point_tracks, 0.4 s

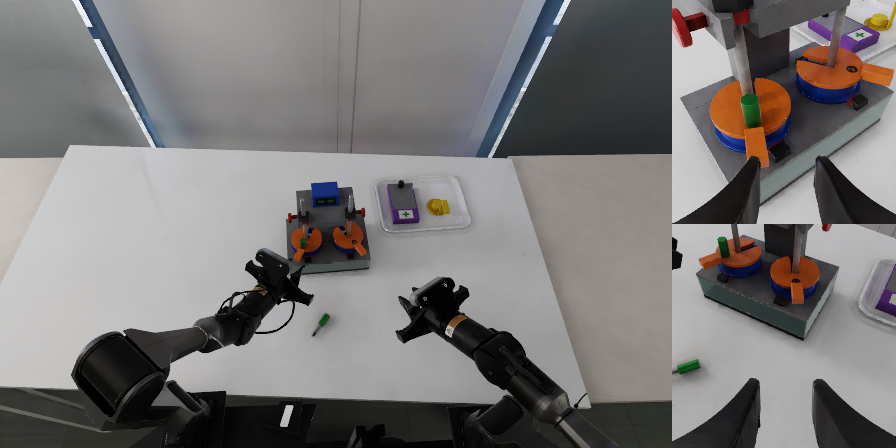R 153 151 816, -45 -25 85, 83 -47 30, 30. L -94 99 924, 42 -41 81, 87 44 -23, 33. Camera 960, 1 -55 -84
0: (452.4, 325.5, 0.713)
1: (401.6, 304.3, 0.808)
2: (420.4, 291.4, 0.823)
10: (266.1, 295.4, 0.827)
11: (305.1, 272.2, 0.918)
12: (285.9, 261.5, 0.930)

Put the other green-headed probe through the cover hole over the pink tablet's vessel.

0: (452.4, 325.5, 0.713)
1: (401.4, 304.4, 0.808)
2: (420.5, 291.4, 0.823)
10: (286.4, 296.0, 0.838)
11: (322.4, 289.9, 0.937)
12: (304.3, 278.8, 0.956)
